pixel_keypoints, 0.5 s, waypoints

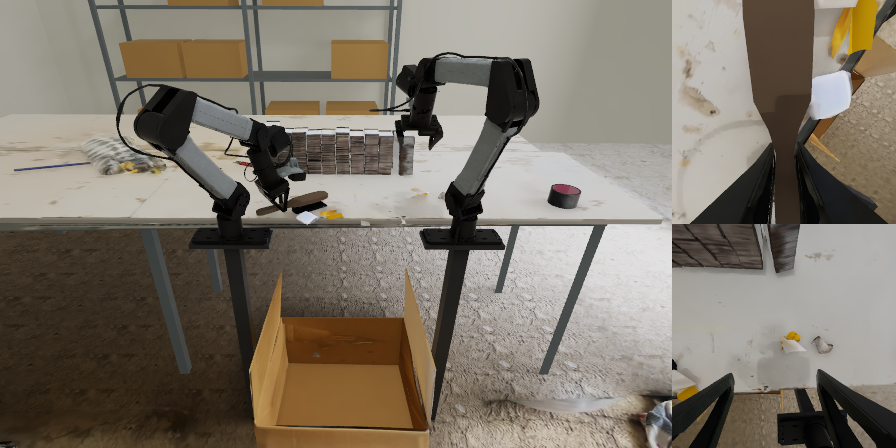R 238 -235 1183, 0 64 77, 100 -1 1, 85. L -161 -53 1160, 26 76 59, 55 38 -74, 25. Camera 560, 0 -87 -49

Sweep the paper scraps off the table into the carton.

R585333500560384500598383500 L442429471458484477456479463
